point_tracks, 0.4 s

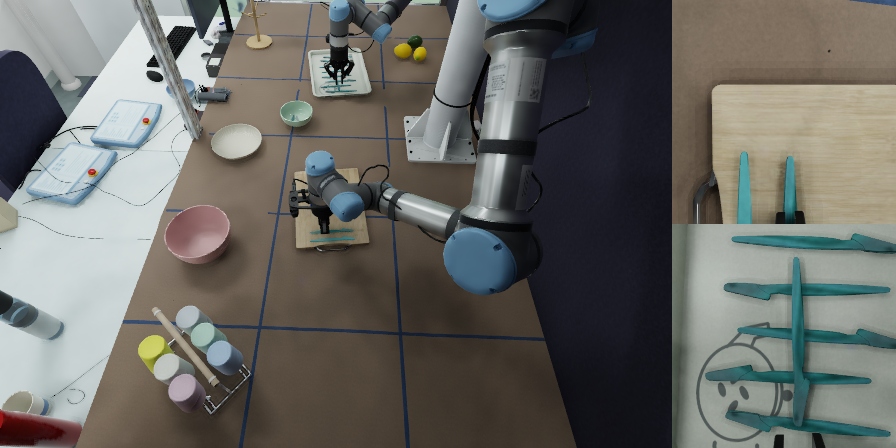R 14 -642 1580, 0 57 82, 98 -15 10, 22. L -38 19 1159, 1 57 82, -8 -82 56, 9. Camera 994, 0 -57 -82
0: (339.1, 55.5, 1.481)
1: (334.5, 81.7, 1.578)
2: (343.6, 80.7, 1.582)
10: (323.1, 207.9, 1.060)
11: (324.2, 226.2, 1.168)
12: (324.7, 233.5, 1.151)

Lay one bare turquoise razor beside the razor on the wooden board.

0: (339.7, 55.5, 1.481)
1: (334.9, 81.6, 1.578)
2: (344.2, 80.6, 1.581)
10: (323.1, 207.9, 1.060)
11: (324.2, 227.4, 1.165)
12: (324.6, 232.4, 1.153)
